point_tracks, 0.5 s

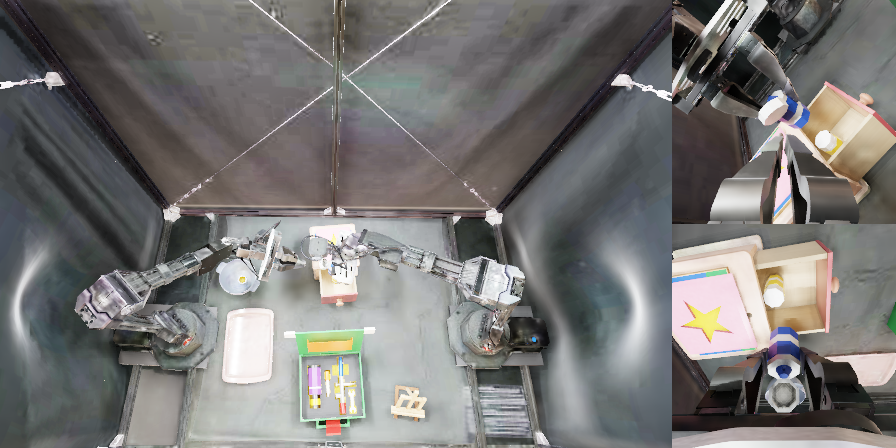R -7 128 1118, -39 38 84, -5 90 -43, 30. L -98 112 1088, 93 19 31, -30 88 36, 0. Camera 1248, 2 -43 -90
0: (350.8, 254.3, 1.018)
1: (334.1, 259.1, 1.129)
2: (333.2, 275.3, 1.107)
10: (260.5, 256.0, 1.051)
11: (300.9, 265.9, 1.091)
12: (302.8, 260.0, 1.084)

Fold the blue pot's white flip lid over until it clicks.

0: (352.1, 256.3, 1.016)
1: (335.2, 265.6, 1.121)
2: (334.8, 272.0, 1.113)
10: (260.6, 256.1, 1.051)
11: (301.0, 266.1, 1.091)
12: (302.9, 260.3, 1.084)
